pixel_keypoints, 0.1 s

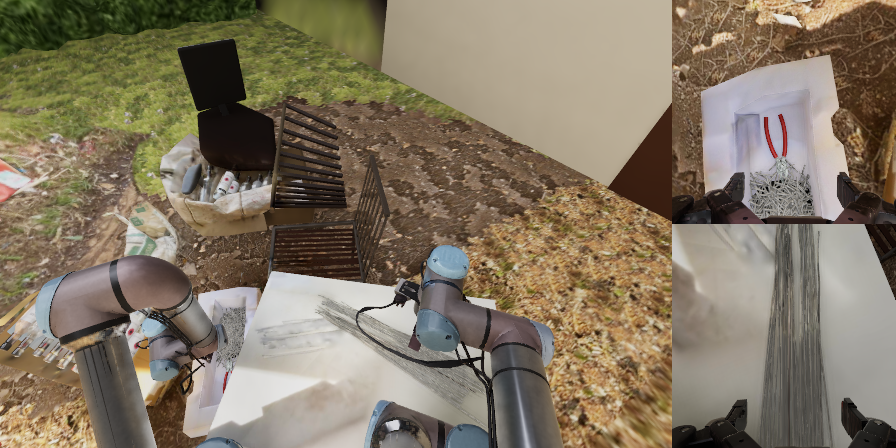R 225 290 851, 1 71 71, 52 -61 60, 87. L -518 517 1211, 13 67 73, -99 7 11, 88. Camera 974, -1 -71 -71

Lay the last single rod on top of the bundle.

done
